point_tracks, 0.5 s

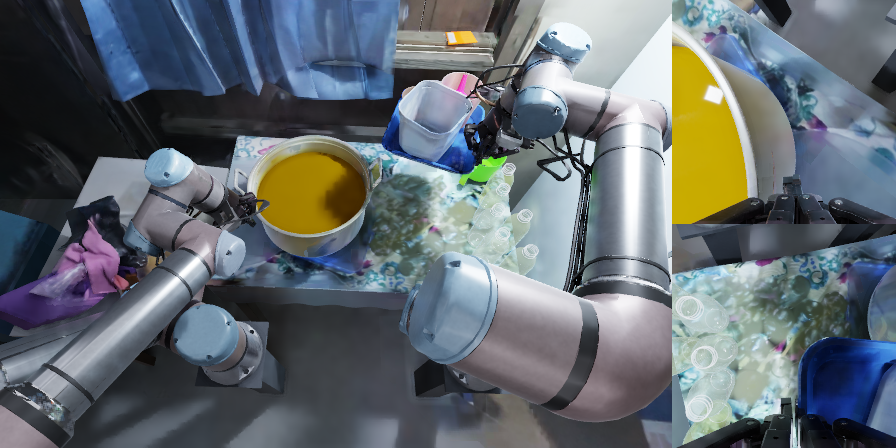R 332 -155 853, -13 45 89, -94 -35 4, 5. L -223 -7 937, 29 31 90, -77 64 3, 0. Camera 969, -2 -50 -87
0: (503.6, 123.5, 0.747)
1: (481.2, 160.4, 0.852)
2: (471.2, 156.8, 0.853)
10: (223.7, 204.7, 0.828)
11: (247.1, 224.0, 0.937)
12: (253.1, 218.9, 0.937)

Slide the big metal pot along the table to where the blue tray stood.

0: (503.6, 123.5, 0.746)
1: (480.3, 160.0, 0.852)
2: (472.2, 157.2, 0.853)
10: (229.4, 201.0, 0.827)
11: (253.1, 219.6, 0.937)
12: (259.1, 214.5, 0.936)
